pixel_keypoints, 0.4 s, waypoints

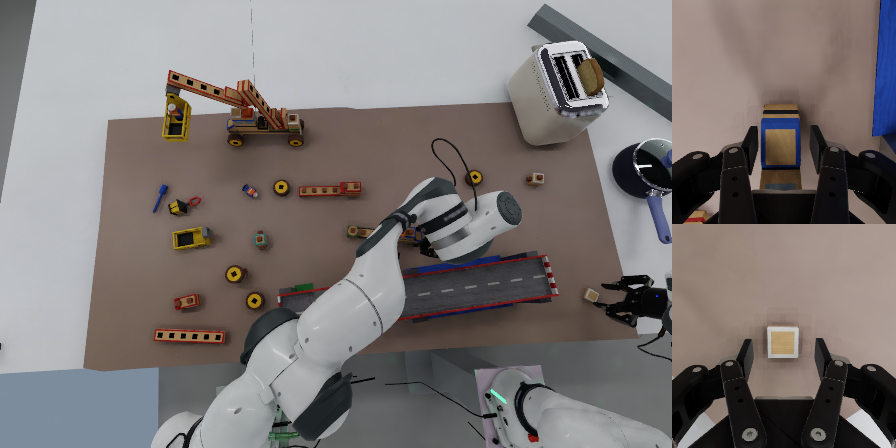R 749 202 871, -22 8 97, 55 -81 19, 58. L 242 39 916, -27 20 94, -9 97 -23, 47. Camera 934, 1 -23 -97

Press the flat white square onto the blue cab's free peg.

R816617500758627499769587501 L606506497582536497583499499
